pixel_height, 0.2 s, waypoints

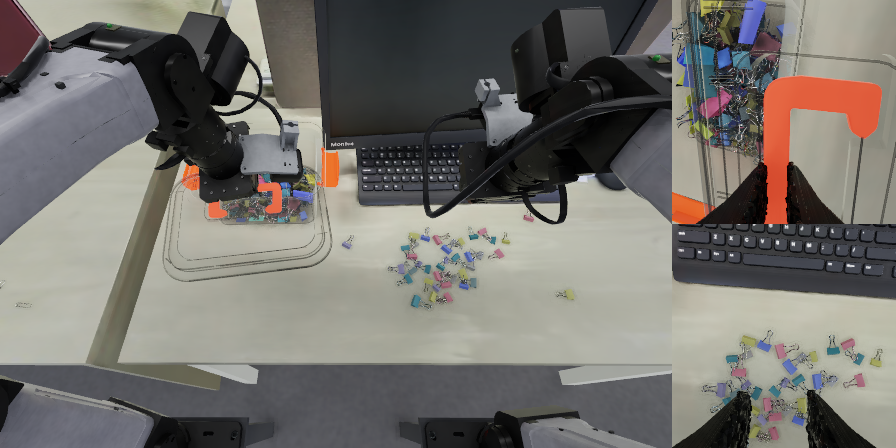R 192 373 278, -4 92 40, 100 0 9, 30. L -138 400 299, 8 97 24, 12 23 -96, 12. Camera 564, -1 86 50, 100 1 0

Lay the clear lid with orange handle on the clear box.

R475185191500500501501 L256147172504515495488
